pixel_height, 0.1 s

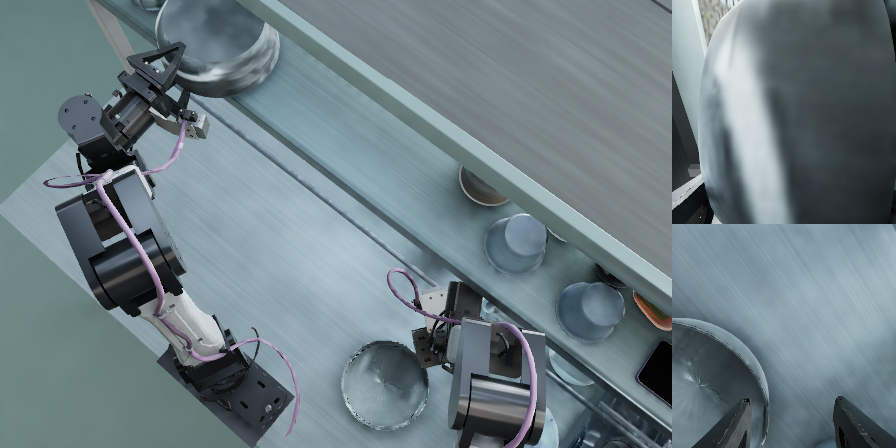R 184 1186 153, -6 98 16, 97 2 26, 41. L -232 832 523, 61 -2 79, -1 100 3, 69. Camera 1305, 0 95 31, 100 0 0

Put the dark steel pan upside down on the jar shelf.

R432358112488499502499 L187069466495505496486
